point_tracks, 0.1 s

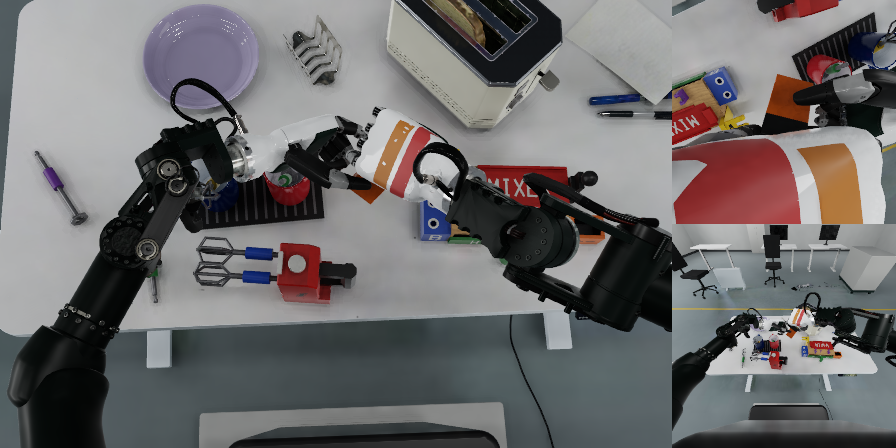R 60 -71 841, -15 7 99, -92 -37 -11, 40, tips -51 102 197, -57 162 213, -55 106 159, -75 108 152, -96 111 146. L 44 -67 853, 95 23 -22, 31 -63 71, 48, tips 34 102 189, 38 181 197, 42 129 142, 58 138 132, 77 146 123. Camera 1075, 0 -26 -97
0: (409.4, 148.5, 0.723)
1: (407.0, 175.2, 0.845)
2: (362.1, 156.5, 0.838)
3: (-0.051, 0.102, 0.197)
4: (-0.057, 0.162, 0.213)
5: (-0.055, 0.106, 0.159)
6: (-0.075, 0.108, 0.152)
7: (-0.096, 0.111, 0.146)
10: (281.4, 150.2, 0.879)
11: (378.4, 155.0, 0.878)
12: (363.2, 186.1, 0.829)
13: (0.034, 0.102, 0.189)
14: (0.038, 0.181, 0.197)
15: (0.042, 0.129, 0.142)
16: (0.058, 0.138, 0.132)
17: (0.077, 0.146, 0.123)

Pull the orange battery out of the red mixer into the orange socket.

0: (409.2, 148.6, 0.723)
1: (400.0, 172.3, 0.844)
2: (368.9, 159.4, 0.839)
10: (287.0, 152.5, 0.878)
11: (384.0, 157.7, 0.875)
12: (369.2, 188.3, 0.828)
